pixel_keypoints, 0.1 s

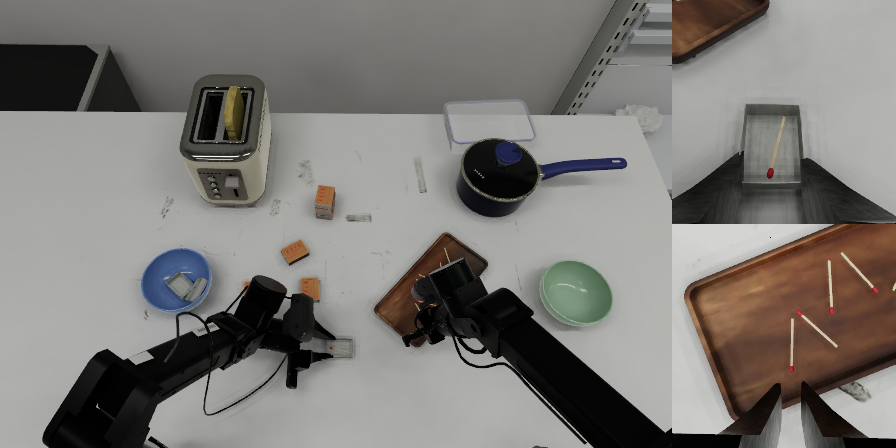R 182 181 882, -15 18 97, 91 -36 21, 11. L -15 234 891, 81 32 50, -2 86 -51, 33. Camera 902, 1 -50 -87

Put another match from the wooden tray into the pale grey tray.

R616637517586641516598633514 L437664500492702502492665498
